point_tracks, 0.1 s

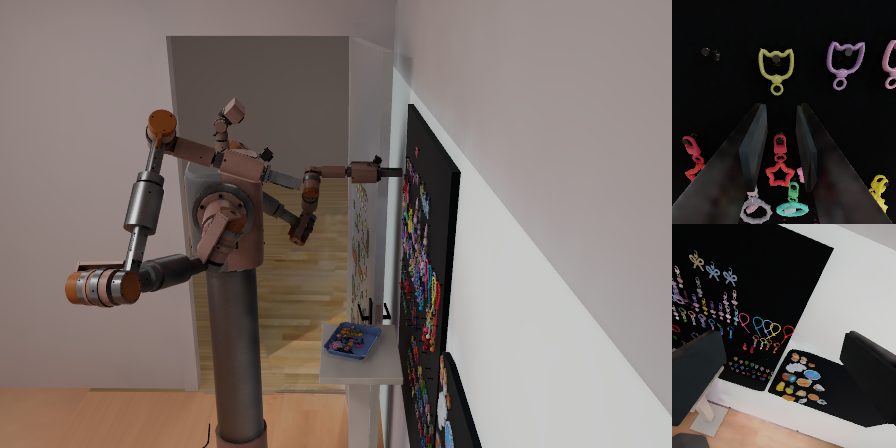R -96 -89 1329, 93 29 23, 22 6 -97, 78. L 209 -173 2038, 100 1 -1, -1 34 -94, 20. Camera 2194, 0 -94 -34
0: (238.9, 166.4, 1.302)
1: (288.9, 183.3, 1.377)
2: (295.4, 183.3, 1.281)
10: (362.5, 172.0, 2.040)
11: (398.8, 174.0, 2.020)
12: (397.8, 170.9, 2.057)

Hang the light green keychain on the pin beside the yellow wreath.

10: (367.7, 169.5, 2.040)
11: (404.0, 171.3, 2.021)
12: (402.9, 168.4, 2.057)
